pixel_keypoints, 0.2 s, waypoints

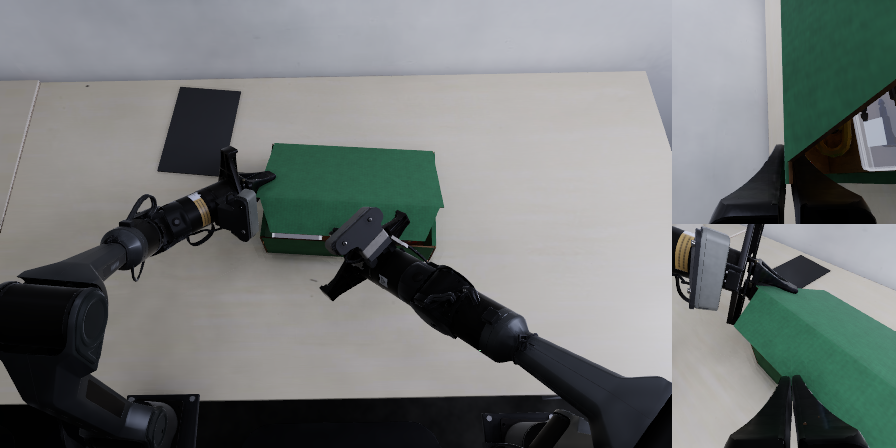R 3 21 757, -57 -32 76, 70 -67 25, 0. L -119 -78 856, 70 -41 59, -2 81 59, 2. Camera 911, -1 -39 -92

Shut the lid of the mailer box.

R551565545498527539507514539 L376487515433447507433435510
